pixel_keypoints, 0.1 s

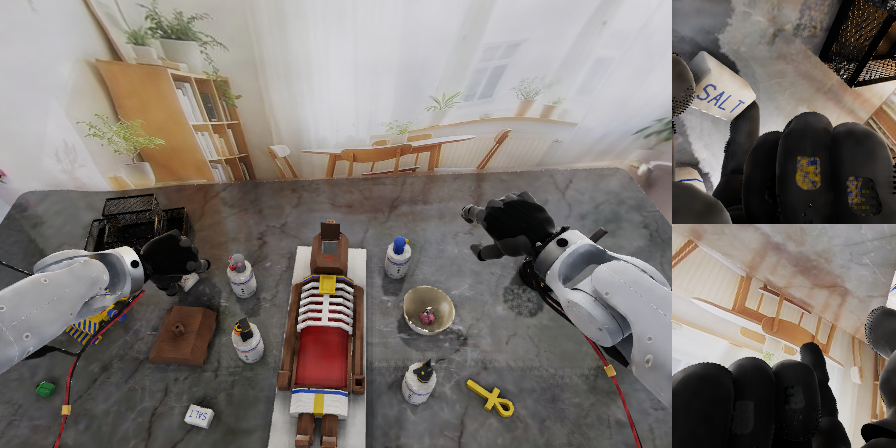R 252 17 708, -41 32 85, 6 94 -33, 40, tips -22 -125 218, -7 -168 203, -6 -114 116, 1 -118 100, 4 -112 83. L -311 113 820, 0 66 75, 47 -66 58, 35, tips -19 143 198, -9 182 189, -14 134 98, -5 130 90, 3 129 80. Camera 714, 0 -66 -75

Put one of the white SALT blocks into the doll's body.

R694479500636489501642540499t500500500i500500500m500500500 L331518478356565474344583489m500500500l500500500
